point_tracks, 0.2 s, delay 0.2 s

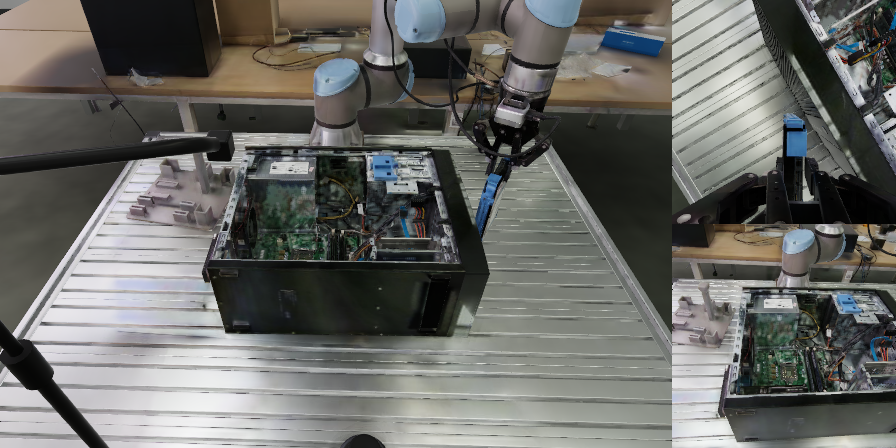R 309 -100 832, -1 74 67, -85 -36 39, 26. Camera 688, 0 -75 -67
0: (517.8, 113.3, 0.752)
1: (511.9, 175.1, 0.823)
2: (487.7, 167.4, 0.841)

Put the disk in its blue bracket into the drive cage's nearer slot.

0: (539.0, 42.3, 0.673)
1: (523.0, 115.5, 0.749)
2: (511.2, 112.5, 0.757)
